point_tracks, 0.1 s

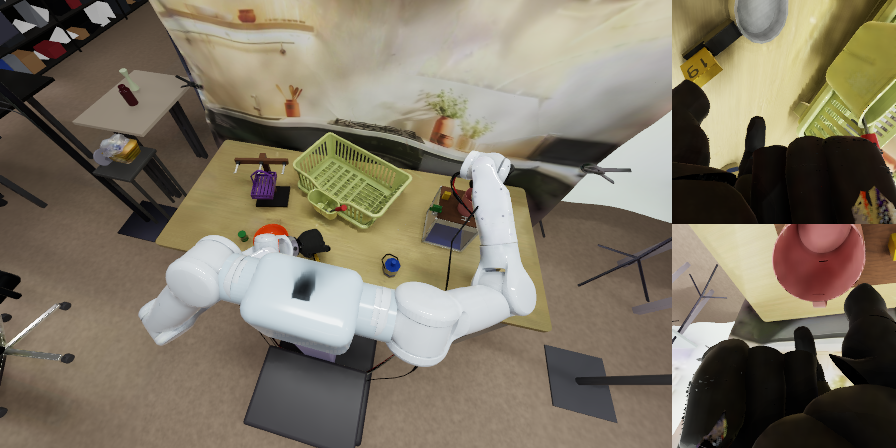R 495 -140 912, -17 20 96, -93 30 -22, 41, tips 4 -113 211, 5 -173 195, -4 -126 111, 10 -126 101, 20 -115 89. L -80 96 1032, 8 51 86, 84 -50 22, 46, tips -1 128 202, 10 181 193, -1 135 104, 16 126 89, 28 121 85. Camera 1042, 0 -52 -86
0: (508.5, 168.7, 0.796)
1: (487.8, 180.6, 0.919)
2: (473.5, 185.3, 0.905)
3: (0.004, -0.113, 0.211)
4: (0.005, -0.173, 0.195)
5: (-0.004, -0.126, 0.111)
6: (0.010, -0.126, 0.101)
7: (0.020, -0.115, 0.089)
10: (310.4, 234.2, 0.929)
11: (322.6, 244.5, 1.039)
12: (308.1, 253.4, 1.025)
13: (-0.001, 0.128, 0.202)
14: (0.010, 0.181, 0.193)
15: (-0.001, 0.135, 0.104)
16: (0.016, 0.126, 0.089)
17: (0.028, 0.121, 0.085)

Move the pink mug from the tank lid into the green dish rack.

0: (514.3, 164.2, 0.796)
1: (495.0, 179.3, 0.916)
2: (481.7, 182.9, 0.907)
3: (0.007, -0.117, 0.210)
4: (0.007, -0.170, 0.193)
10: (315.9, 238.5, 0.926)
11: (324.8, 247.7, 1.040)
12: (310.0, 255.6, 1.024)
